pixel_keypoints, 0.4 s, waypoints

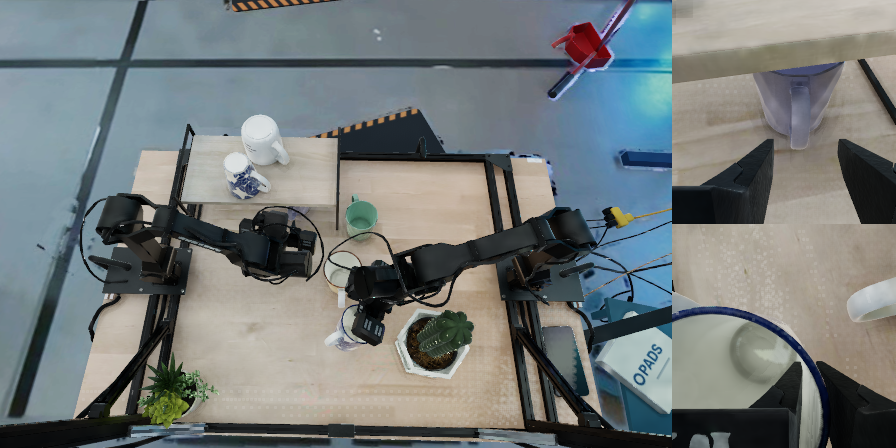R 52 197 877, -48 52 71, 29 -67 68, 7. L -129 -2 1017, 16 -51 84, 98 19 -8, 34. Camera 1037, 0 -40 -92

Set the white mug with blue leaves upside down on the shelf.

R558592494514618484515606478 L426549420461516423438513440
